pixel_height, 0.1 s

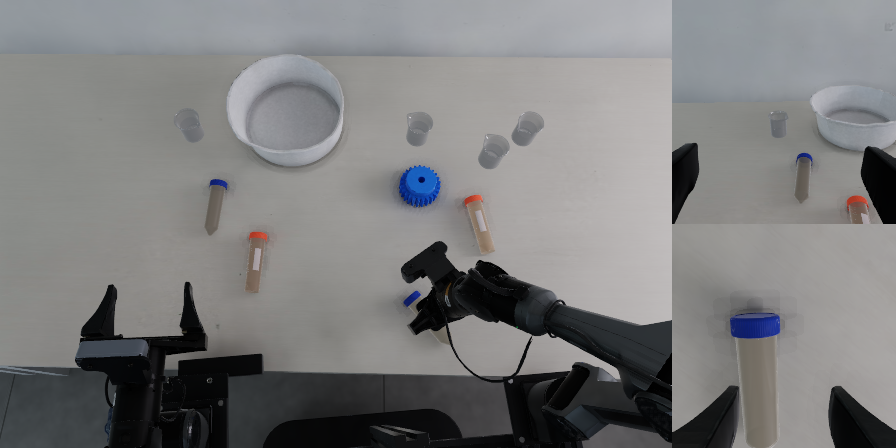R 165 887 186, -9 99 14, 82 -1 58, 53. L -273 701 160, -6 11 99, 100 8 5, 99. Camera 959, -2 94 35, 100 2 0

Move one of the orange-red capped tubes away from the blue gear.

R454279094500516500501
